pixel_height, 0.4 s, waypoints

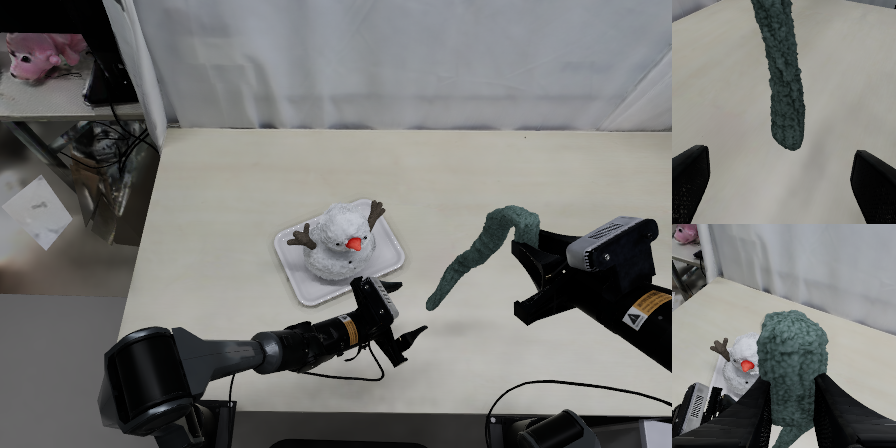R 232 485 228, -42 49 76, 87 0 48, 21. L 127 793 245, 81 42 41, 44 3 -90, 81. Camera 958, 0 88 47, 100 0 0

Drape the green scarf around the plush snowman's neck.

R531245472500500500479 L420304154499501500492
